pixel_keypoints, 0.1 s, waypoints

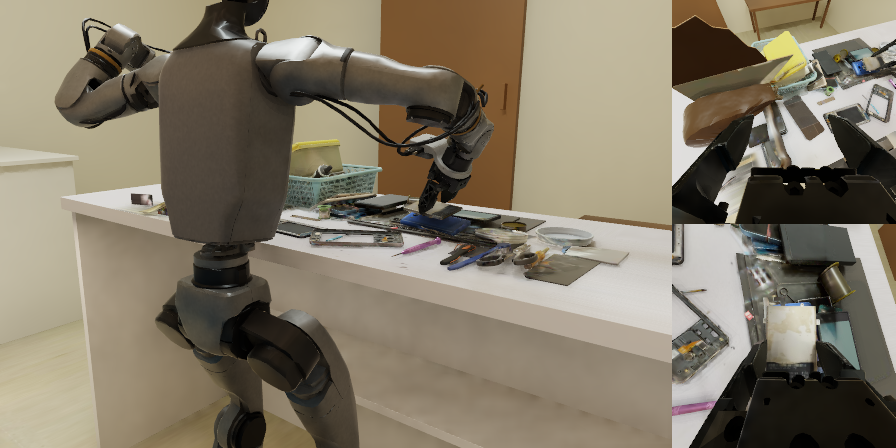R 181 -36 993, -23 67 71, 76 -34 56, 55. L -277 -247 1125, 71 49 50, 49 17 -85, 82. Camera 234, 0 -98 -22

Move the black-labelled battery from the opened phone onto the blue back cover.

R624400504588481507610464502 L319270500
